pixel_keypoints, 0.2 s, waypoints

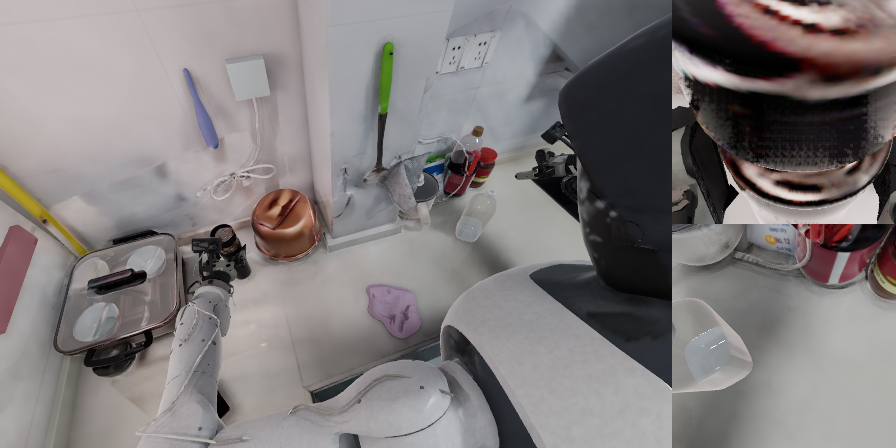R 580 -176 869, -54 -12 83, 74 -53 41, 121. L -314 73 845, -5 -62 79, 100 -4 3, 70. Camera 1071, -1 -61 -79

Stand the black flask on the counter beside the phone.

L389615450407562455390564455
